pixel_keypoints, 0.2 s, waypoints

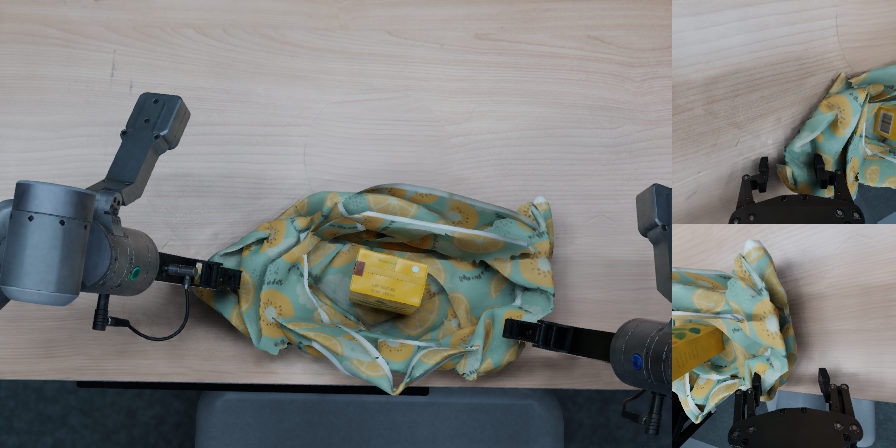R 197 106 1020, -38 0 92, 90 22 37, 61. L -128 49 1041, 33 12 93, 93 10 -35, 50. Camera 1071, 0 -16 -99

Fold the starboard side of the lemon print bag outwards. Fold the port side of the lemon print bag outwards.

R777684498670655505749679499 L326565502409587509338571503
